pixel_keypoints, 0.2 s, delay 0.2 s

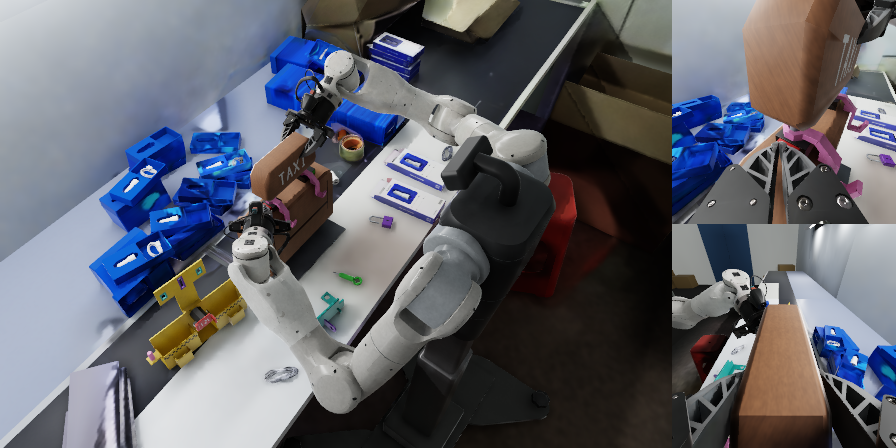R -111 -184 1309, -53 84 -13, -81 -45 38, 60. L -187 -38 1309, -1 -49 87, 100 0 1, 0. Camera 1227, 0 -64 -77

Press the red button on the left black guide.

R482332494463394500451384488
